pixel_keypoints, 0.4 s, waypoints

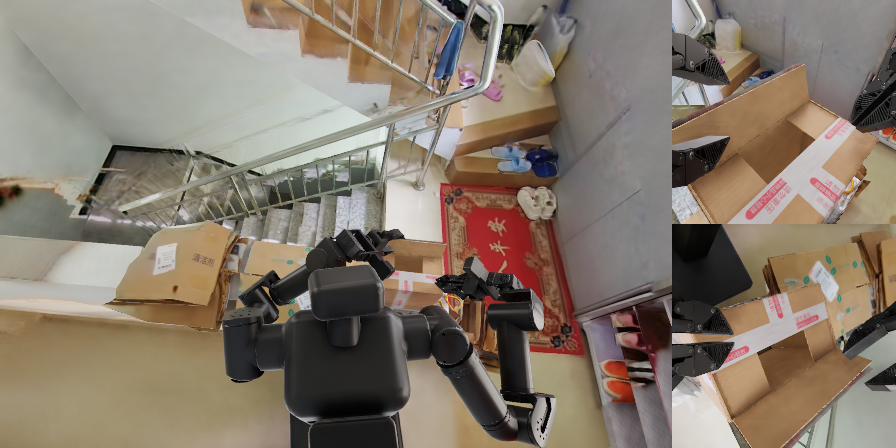R 358 204 1201, -58 9 81, 47 -77 42, 7. L 209 64 1218, 66 0 75, -52 72 46, 57. Camera 1450, -1 -46 -89

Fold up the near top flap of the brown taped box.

R653535531620561495619540520 L548530516565551496578533499
